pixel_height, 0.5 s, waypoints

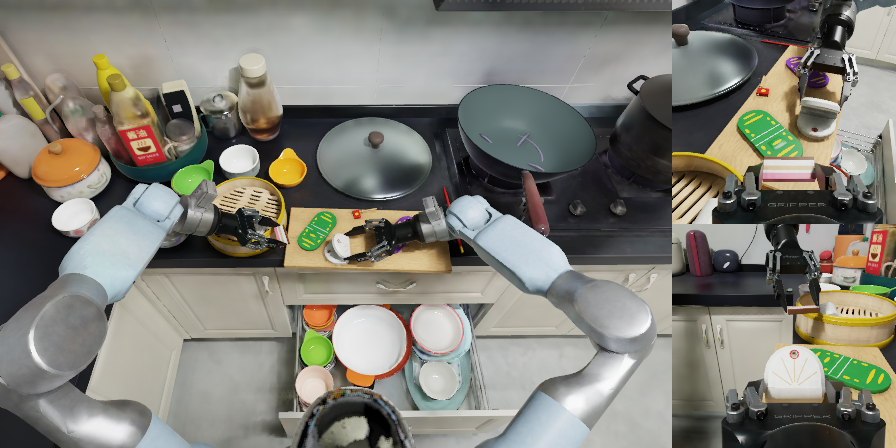R 26 841 527, -93 36 -5, -5 0 100, 66. L -132 803 537, 73 65 23, 32 -2 -95, 55. Camera 891, 0 82 58, 100 0 0

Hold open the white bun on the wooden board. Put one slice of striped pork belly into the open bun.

R346247050500500500459 L310243071503527498459
